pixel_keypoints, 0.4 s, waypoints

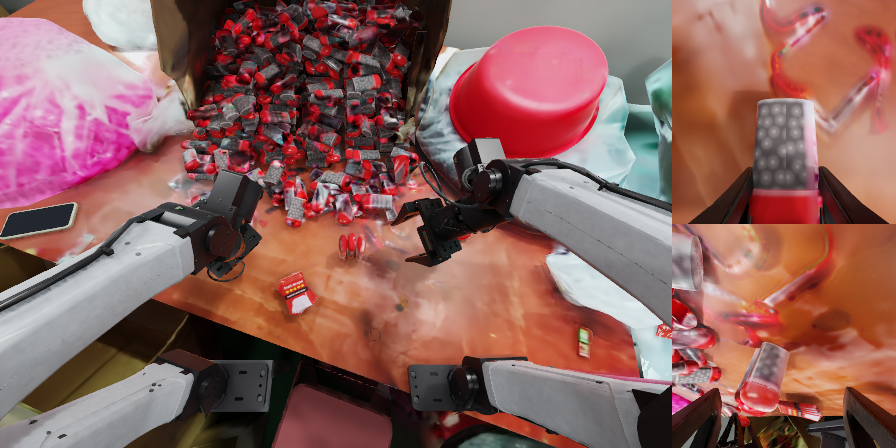R 139 32 509, -51 33 79, 32 93 -18, 73. L -216 49 531, -29 13 95, 66 -69 29, 38. Camera 555, 0 -45 -89

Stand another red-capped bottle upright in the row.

R652504460586498474617536532 L404496489440511481430542489
